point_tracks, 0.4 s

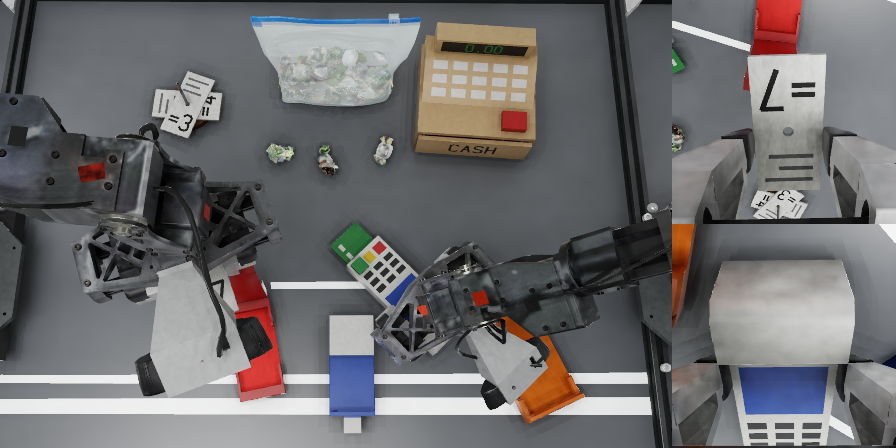R 99 100 814, -14 15 98, -72 66 -21, 55. L -121 38 596, 1 28 96, -94 32 -9, 39. Camera 826, -1 -28 -96
0: (447.2, 301.9, 0.697)
1: (438.4, 284.8, 0.822)
2: (395.7, 327.2, 0.807)
10: (166.8, 230.1, 0.481)
11: (168.6, 277.4, 0.594)
12: (231.8, 255.9, 0.599)

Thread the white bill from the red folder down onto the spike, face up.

0: (447.2, 301.9, 0.697)
1: (427.0, 296.1, 0.818)
2: (407.4, 315.6, 0.811)
10: (135.3, 155.0, 0.488)
11: (165.9, 210.7, 0.602)
12: (185.9, 200.3, 0.604)
